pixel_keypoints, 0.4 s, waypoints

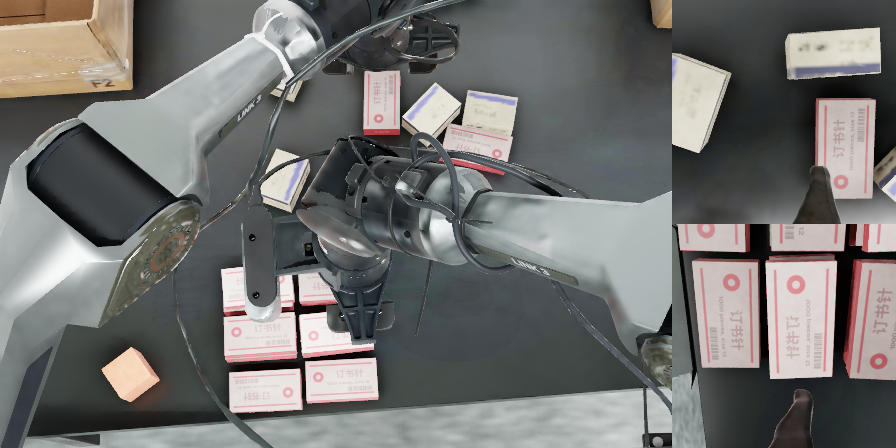R 17 46 784, 3 30 95, -7 -95 30, 69. L 43 -159 843, 9 9 99, 100 0 -9, 53. Camera 853, -4 -31 -95

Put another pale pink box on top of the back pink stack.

R520523494526656494518506496 L539192500581248500511250500
